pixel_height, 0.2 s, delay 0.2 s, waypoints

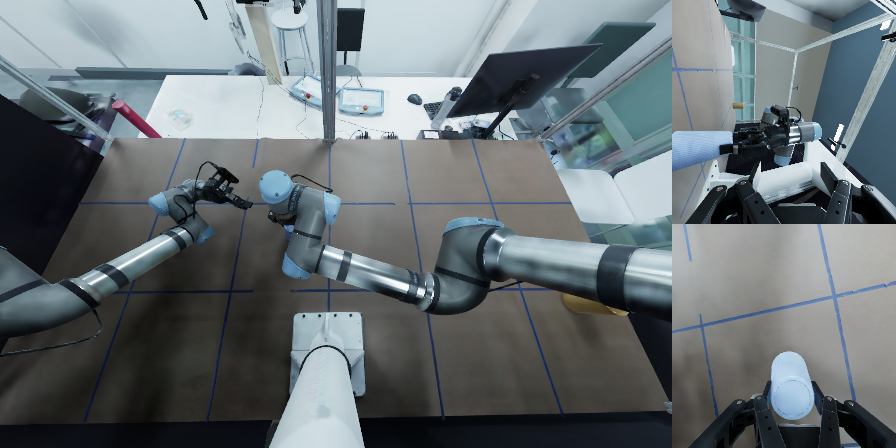R -162 689 249, -9 100 4, 98 9 -19, 62. L -313 575 308, 88 -35 -33, -33 -94 12, 87. Camera 818, 1 94 35, 100 -1 0

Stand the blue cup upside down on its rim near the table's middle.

R293229098496499490460 L240197244500500501499
